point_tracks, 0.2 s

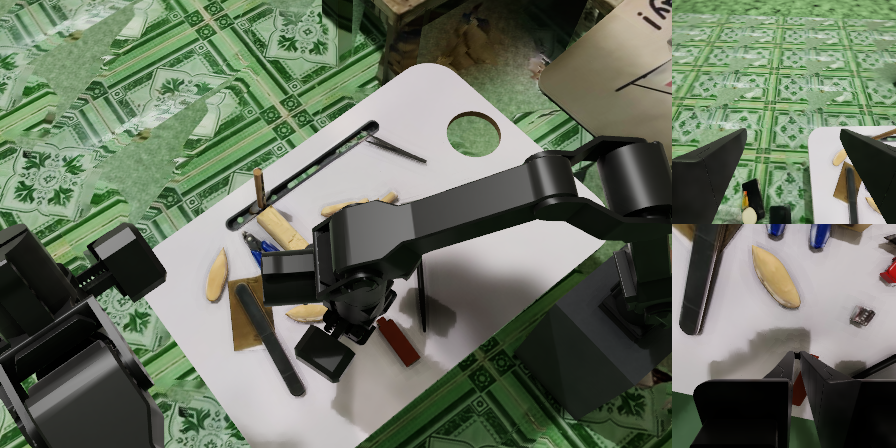R 30 123 906, 2 42 91, 56 -76 34, 4. L -270 59 676, -46 -23 86, 78 -56 27, 86. Camera 911, 0 -43 -90
0: (360.8, 289.7, 0.797)
1: (354.5, 329.7, 0.901)
2: (365.2, 314.2, 0.910)
10: (66.1, 332.5, 0.573)
11: (97.4, 254.4, 0.690)
12: (-3.0, 320.5, 0.662)

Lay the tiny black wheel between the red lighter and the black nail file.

0: (342.2, 304.0, 0.798)
1: (339.1, 341.1, 0.904)
2: (348.0, 328.3, 0.910)
10: (66.0, 332.7, 0.573)
11: (97.1, 254.3, 0.690)
12: (-3.3, 320.6, 0.662)
